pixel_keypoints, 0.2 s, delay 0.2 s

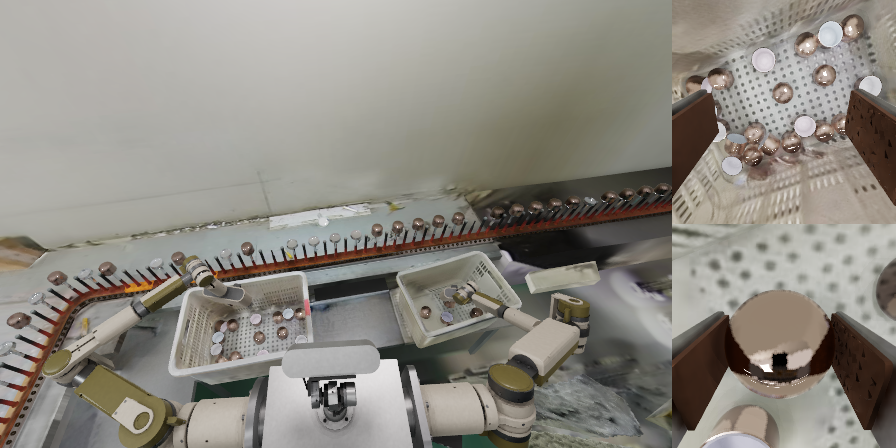R 574 383 1413, 6 43 90, 100 3 -8, 52. L -378 319 1119, 8 50 86, 98 11 -15, 73. Camera 1379, -3 -67 -74

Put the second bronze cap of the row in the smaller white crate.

R620608508603615508622616507 L394607501416622502396617500
